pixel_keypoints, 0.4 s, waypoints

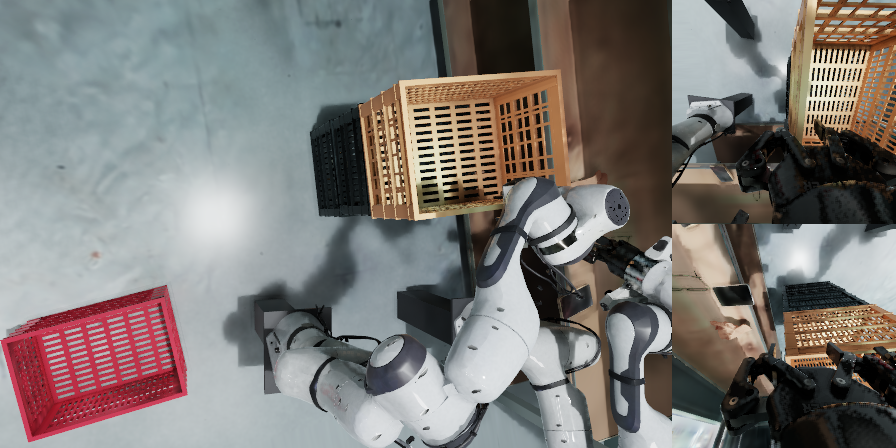R 619 37 1234, -31 -37 88, -95 5 -31, 88. L 403 -40 1205, -30 -3 95, -15 -99 -8, 50. Camera 1901, 30 3 -95

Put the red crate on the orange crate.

R783553500761520500727524500 L684483456647459459656506462
